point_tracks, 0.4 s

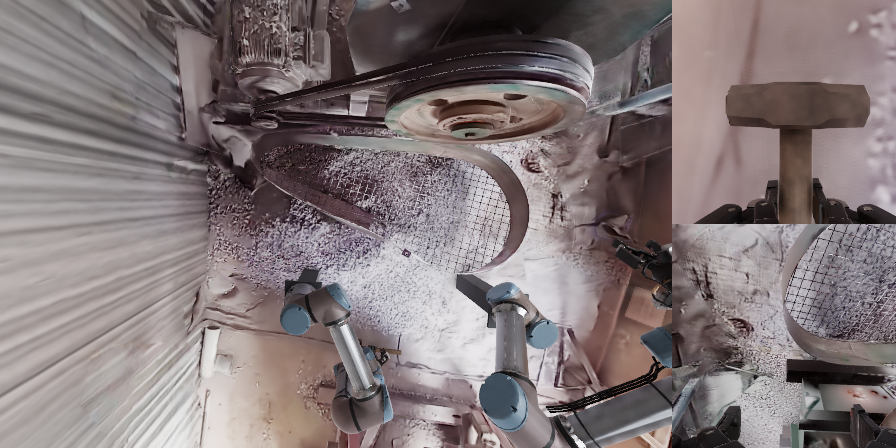R 824 49 798, 5 -55 84, -100 -4 3, 87. L 209 761 1737, 2 -10 99, 9 -99 -10, 28. Camera 1734, -2 9 -100
0: (671.6, 271.1, 0.697)
1: (651.1, 242.5, 0.796)
2: (611.7, 240.8, 0.799)
10: (372.6, 360.7, 1.618)
11: (370.9, 345.5, 1.735)
12: (370.1, 353.1, 1.739)

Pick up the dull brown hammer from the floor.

10: (377.2, 367.6, 1.456)
11: (376.3, 352.9, 1.574)
12: (376.1, 356.4, 1.576)
